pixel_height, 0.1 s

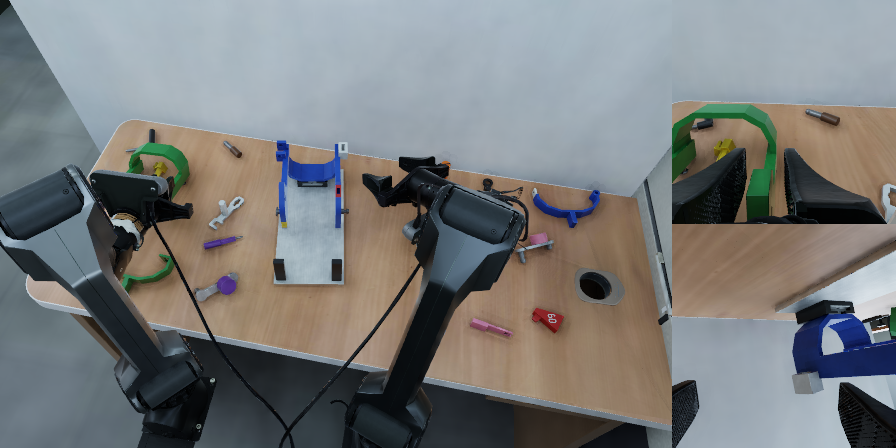R 99 724 618, -64 35 68, -76 -22 -61, 90. L -311 723 591, 15 31 94, 99 -1 -16, 26. Camera 807, 1 82 57, 100 -1 0

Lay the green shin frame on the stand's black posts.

R387173084500500500501 L162183084500500500497
